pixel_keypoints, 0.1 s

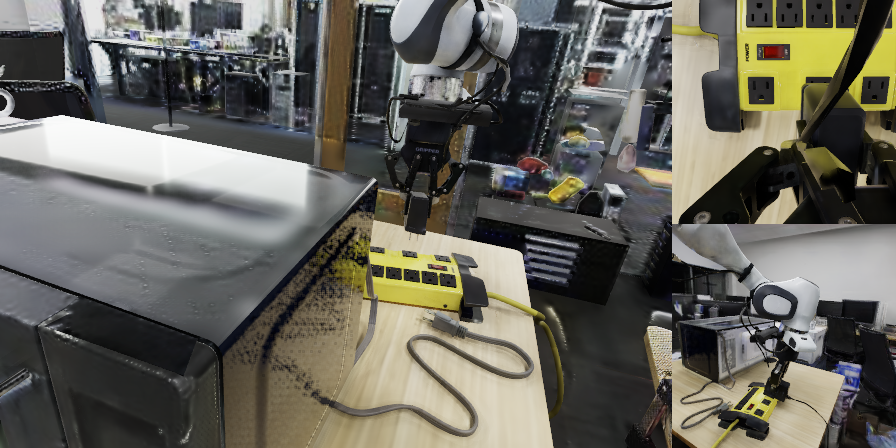R 141 -26 751, -11 98 19, -99 -12 6, 32. Camera 395, 9 -90 -42

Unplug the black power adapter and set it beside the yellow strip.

R590374499586479502574476499
